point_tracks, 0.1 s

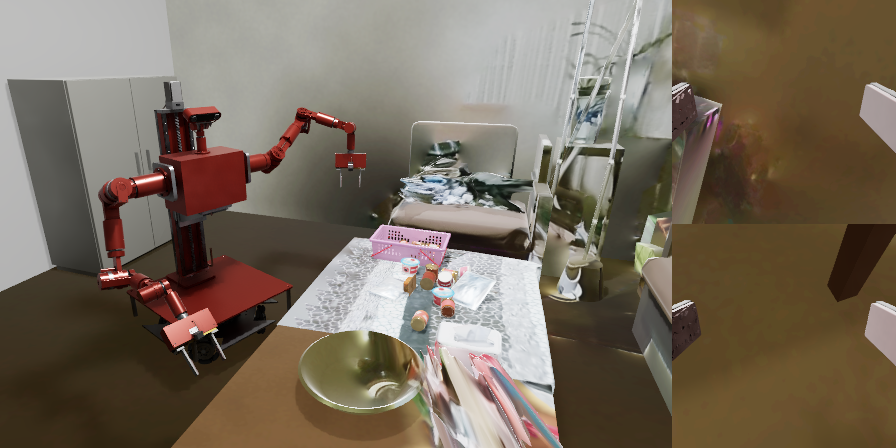R -409 452 1425, 56 80 -23, -66 26 -70, 94. L 77 -213 2392, -1 97 23, -100 -1 1, 94. Base. Head 0 32. Camera 847, 0 -94 -34
0: (191.3, 332.4, 1.452)
1: (224.1, 355.8, 1.465)
2: (193.5, 373.0, 1.385)
10: (350.6, 162.4, 2.364)
11: (339.7, 184.6, 2.393)
12: (360.8, 184.8, 2.392)
base: (0.000, 0.000, 0.000)
head: (0.000, 0.556)

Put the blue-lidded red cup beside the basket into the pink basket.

0: (191.3, 332.4, 1.452)
1: (224.1, 355.8, 1.465)
2: (193.6, 372.9, 1.385)
base: (0.010, -0.002, -0.012)
